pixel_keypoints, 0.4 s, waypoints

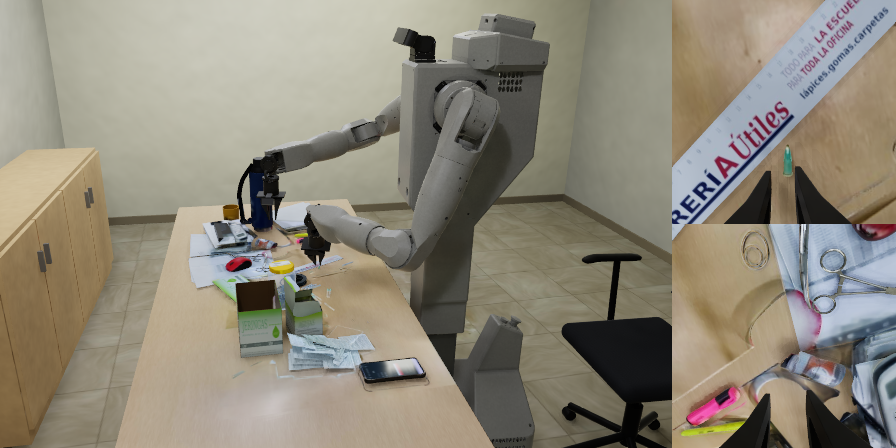R -241 -28 2252, 0 94 34, -100 -1 4, 22. L -66 139 2173, 4 77 64, 99 5 -12, 15. Camera 904, 0 -94 -34

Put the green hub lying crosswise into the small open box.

R436443500443489500429489500 L480525502488561502478560503
